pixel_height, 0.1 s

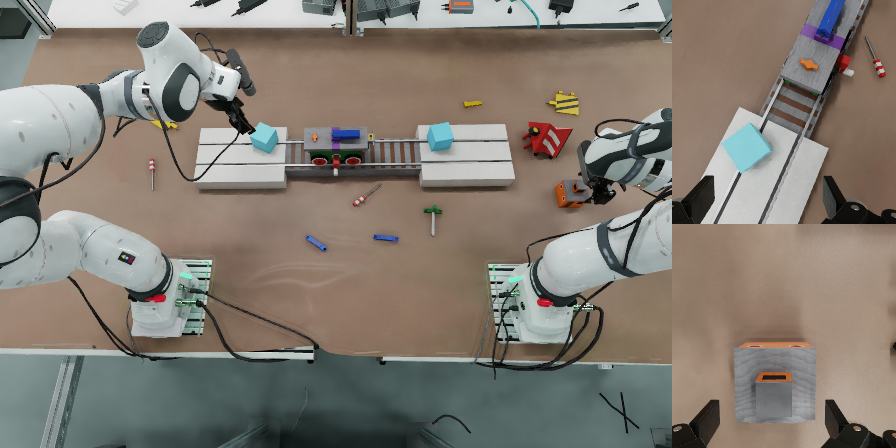R 726 1088 529, 0 100 1, 2 -1 100, 88. L -256 890 647, 28 95 14, 42 0 -91, 88. Camera 1157, -2 93 36, 100 2 0

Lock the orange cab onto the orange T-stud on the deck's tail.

R585188067499500499500 L247119266500500500500
